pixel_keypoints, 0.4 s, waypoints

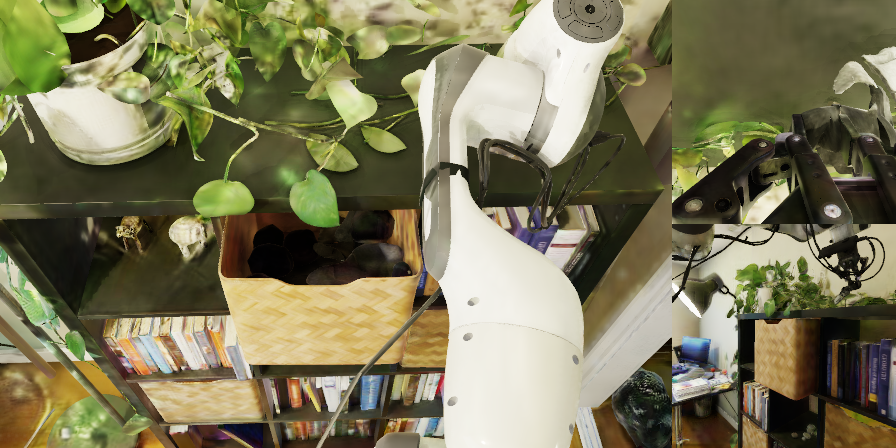R 239 -178 885, 0 8 100, -100 0 0, 28. Camera 1076, 0 -60 -80

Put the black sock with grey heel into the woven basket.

R597360414589399425575400424
